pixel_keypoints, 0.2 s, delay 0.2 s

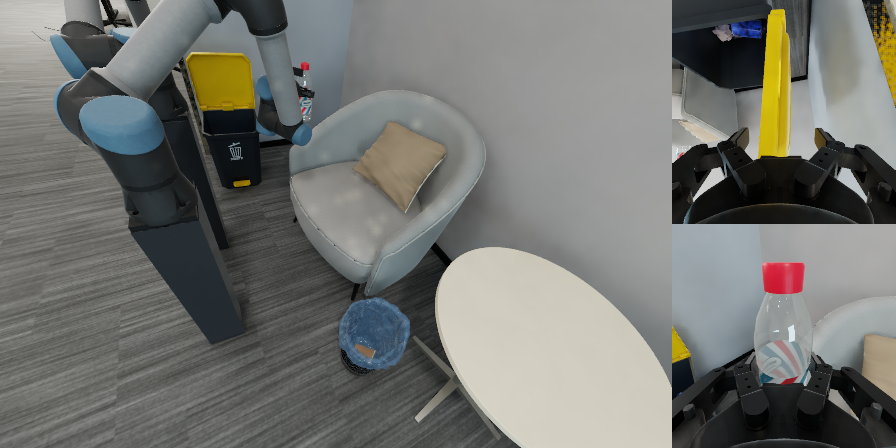R -136 -562 1113, 31 -39 87, 92 34 -18, 62. L -859 -875 1457, 81 16 56, -22 -80 56, 85. Camera 1242, 11 -67 -74

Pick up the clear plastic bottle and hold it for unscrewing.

R455301503464302500473305506 L321249500347259500345272500
